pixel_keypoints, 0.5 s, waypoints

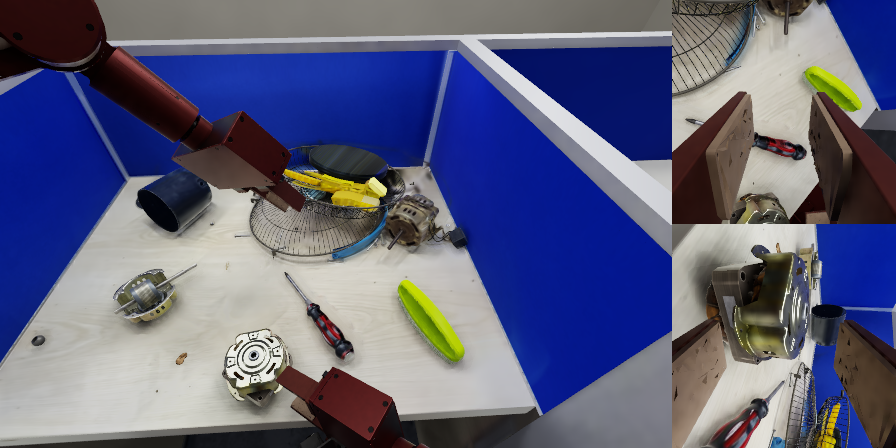R -50 213 406, -77 -14 62, -25 -84 -49, 48. L -67 -33 455, 60 46 65, 72 4 -70, 24. Base. Camera 514, 0 -71 -70

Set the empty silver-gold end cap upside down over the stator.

done
